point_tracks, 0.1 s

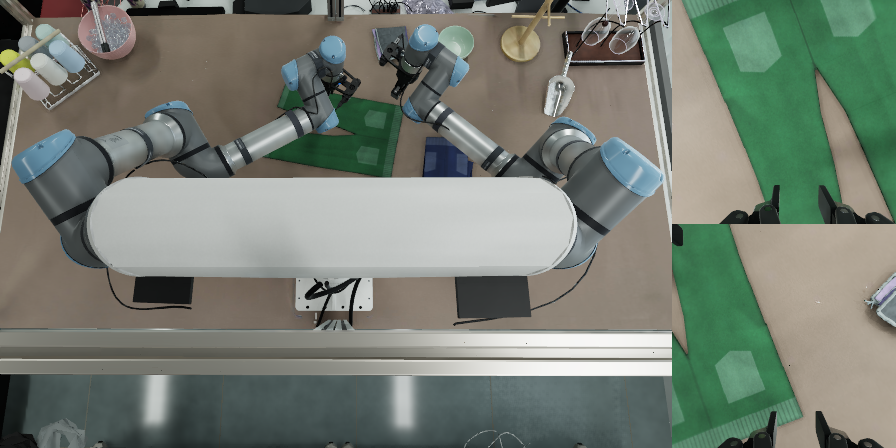R 223 -470 1554, -9 20 97, 56 -80 22, 42. L -31 -452 1549, -8 15 99, -56 81 -16, 41. Camera 1530, -1 -20 -98
0: (407.5, 73.4, 1.437)
1: (394.4, 98.0, 1.548)
2: (403.5, 85.2, 1.561)
10: (329.3, 80.2, 1.431)
11: (322.3, 102.8, 1.544)
12: (332.1, 89.5, 1.554)

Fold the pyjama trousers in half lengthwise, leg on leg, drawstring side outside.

0: (387.8, 74.3, 1.455)
1: (381.3, 99.9, 1.566)
2: (386.0, 84.8, 1.578)
10: (305.3, 62.8, 1.468)
11: (305.1, 88.7, 1.580)
12: (310.3, 73.8, 1.592)
